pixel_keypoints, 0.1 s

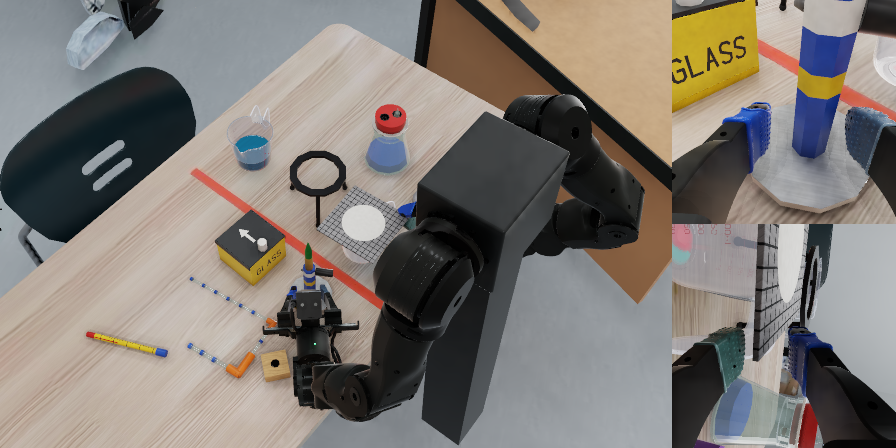R 129 -14 1353, -91 -14 39, -23 -61 -76, 26. L -50 122 1330, -6 -70 72, 100 -5 3, 43. Camera 1206, 1 -56 -83

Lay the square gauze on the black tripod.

R630504501568501499564481502 L476674505490594504458595504
